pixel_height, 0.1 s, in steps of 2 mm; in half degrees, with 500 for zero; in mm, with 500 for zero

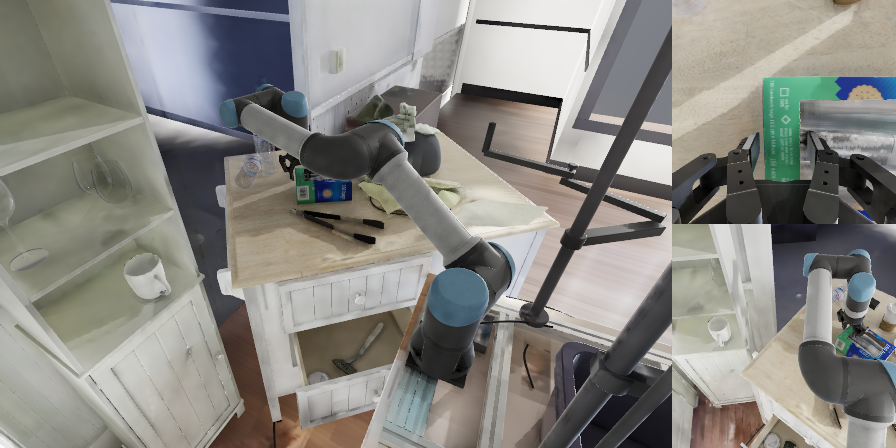R -127 627 1118, -2 98 20, 99 0 11, 44. Camera 1344, 0 60 80, 100 0 0

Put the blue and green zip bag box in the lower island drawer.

R300175359500500500460
